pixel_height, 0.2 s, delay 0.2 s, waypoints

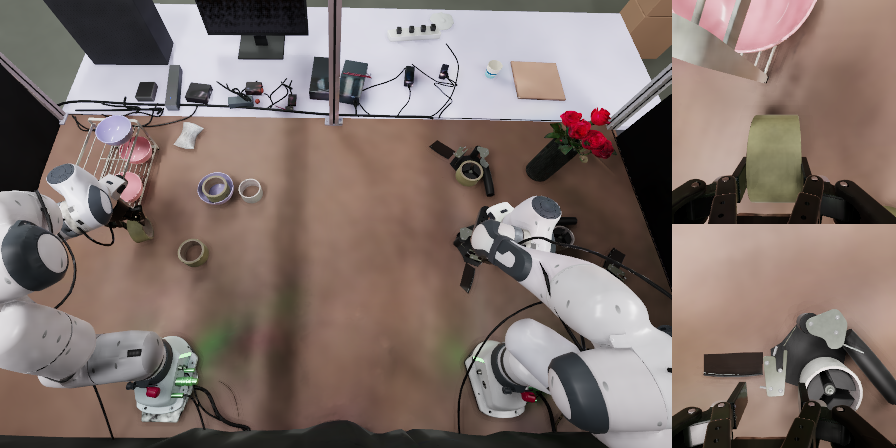R 510 1056 339, 0 100 1, 40 -1 92, 52. L -701 1097 446, 1 100 0, 94 -1 34, 49. Camera 1182, 1 92 38, 100 -1 0

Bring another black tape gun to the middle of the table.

R483251123499498501501 L135225085500501501460
